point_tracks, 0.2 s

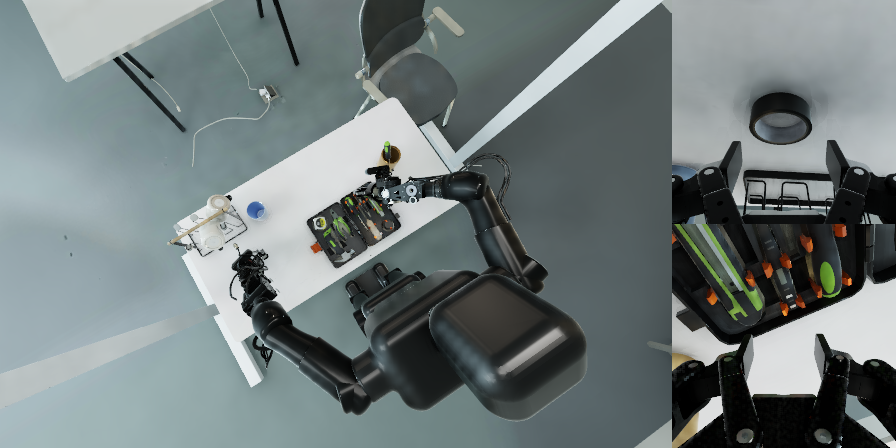R 117 -144 1121, -29 -16 95, -95 19 -25, 55. L -363 143 1134, -33 -27 90, -76 64 -9, 69. Camera 1180, -1 -15 -99
0: (375.2, 191.4, 1.008)
1: (371.2, 188.9, 1.131)
2: (355.2, 191.7, 1.112)
10: (253.4, 268.8, 1.026)
11: (243.9, 263.9, 1.130)
12: (260.1, 250.4, 1.138)

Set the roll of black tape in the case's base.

0: (379.4, 189.4, 1.001)
1: (374.3, 187.5, 1.124)
2: (358.0, 187.4, 1.101)
10: (255.2, 268.8, 1.040)
11: (245.7, 264.1, 1.145)
12: (261.9, 250.7, 1.153)
